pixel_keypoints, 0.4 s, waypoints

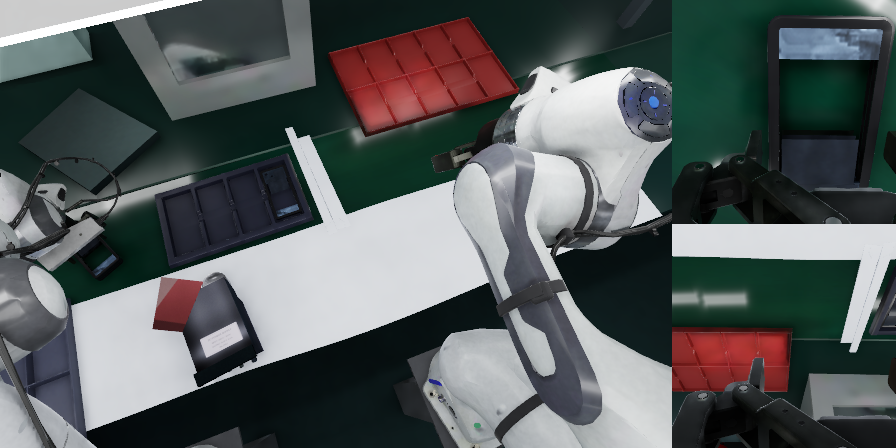R 219 -120 672, -17 -4 99, -94 32 -14, 88. L -648 65 998, -1 41 91, -66 68 -31, 88. Camera 957, 0 -41 -91

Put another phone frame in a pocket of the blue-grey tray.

R662383500648387499596411501 L227510501244551507268523495
